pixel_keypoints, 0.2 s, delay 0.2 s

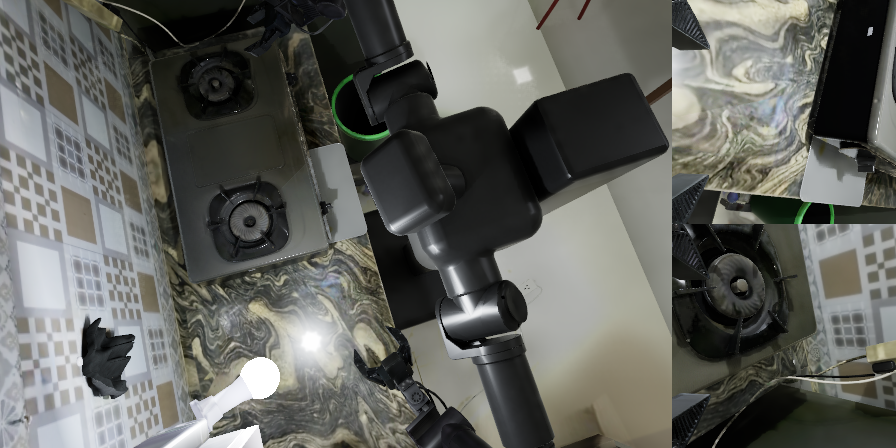R -258 -539 1266, -75 12 65, 4 -97 22, 95. L 94 319 1239, -44 -46 77, 82 -56 13, 103. Camera 1394, 0 -22 -97

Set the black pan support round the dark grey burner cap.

R449190494420246492421189493 L556713500551648501515688500
